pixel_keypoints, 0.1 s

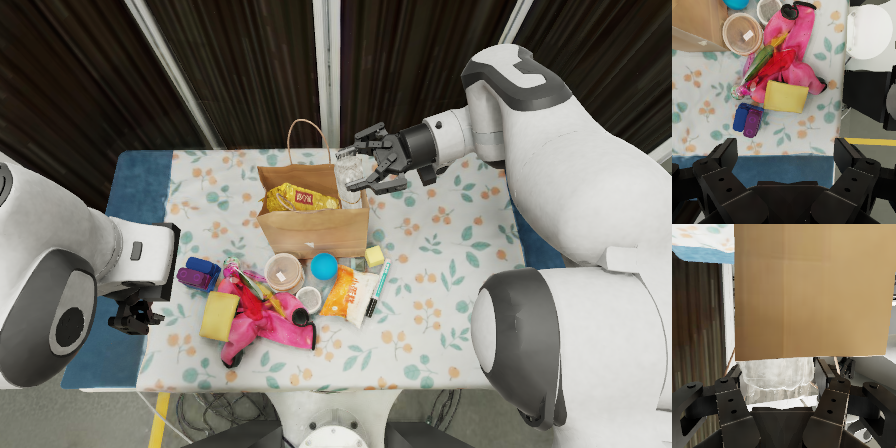R 23 -99 712, -95 31 5, 27 88 -38, 57. L -267 98 595, 3 36 93, 0 93 -36, 85. Camera 896, -3 -38 -92

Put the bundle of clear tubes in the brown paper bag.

R581384499512388501525444498
